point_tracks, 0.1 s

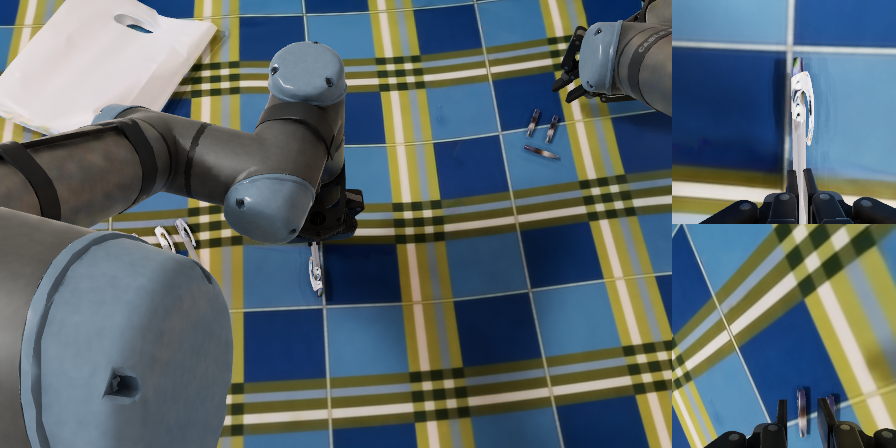R 332 -194 1043, -46 28 84, 79 55 25, 24. L -30 15 972, -1 52 85, -99 9 -6, 7. Camera 844, 1 -52 -86
0: (635.1, 48.5, 0.942)
1: (556.3, 79.6, 1.038)
2: (578.3, 98.1, 1.049)
10: (311.8, 184.5, 0.869)
11: (303.5, 236.4, 0.971)
12: (323.8, 234.6, 0.973)

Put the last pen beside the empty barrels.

0: (635.2, 48.7, 0.942)
1: (556.5, 79.9, 1.038)
2: (578.2, 98.1, 1.049)
10: (311.1, 175.4, 0.852)
11: (305.7, 228.6, 0.954)
12: (320.9, 227.3, 0.955)
